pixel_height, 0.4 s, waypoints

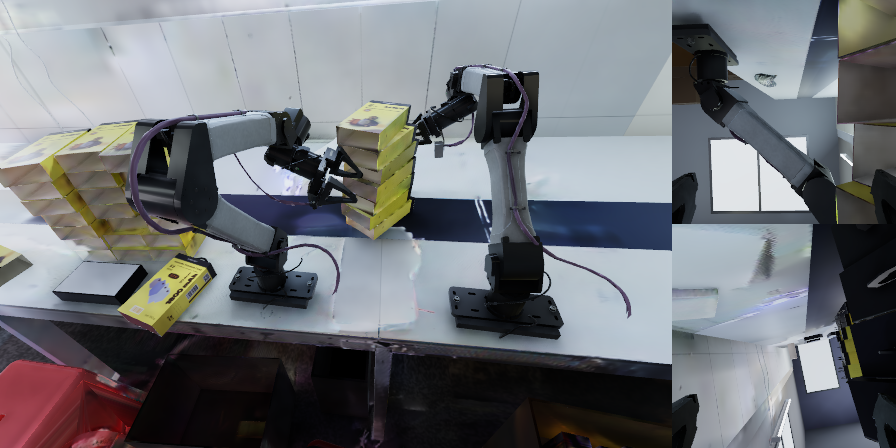R 183 393 838, -85 52 10, -23 -19 -95, 90. L 14 363 551, 88 44 -16, 18 -2 98, 90. Camera 572, -5 65 76, 100 8 0

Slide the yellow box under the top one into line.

R408136186501500497500 L354187205501499503500
